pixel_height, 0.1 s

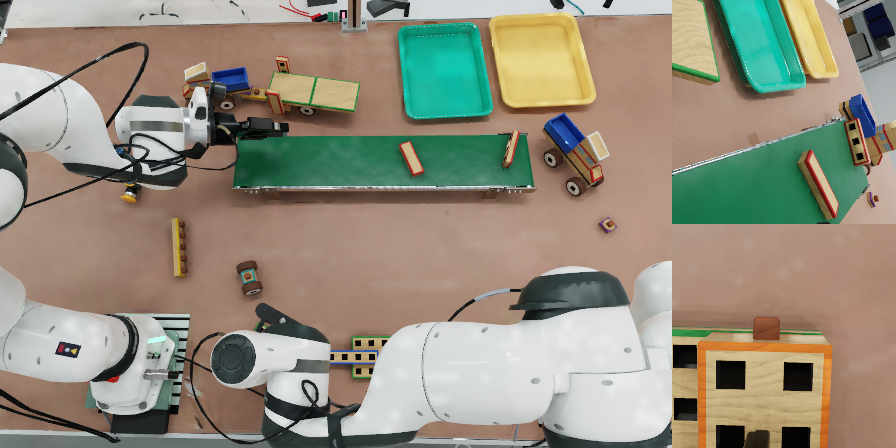R -174 948 -8, 0 100 0, 88 0 -47, 0. L -166 848 522, 91 37 18, 41 -86 -30, 55. Camera 1024, -4 95 31, 100 4 0

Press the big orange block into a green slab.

R278359071500500500499 L282130177500500500501
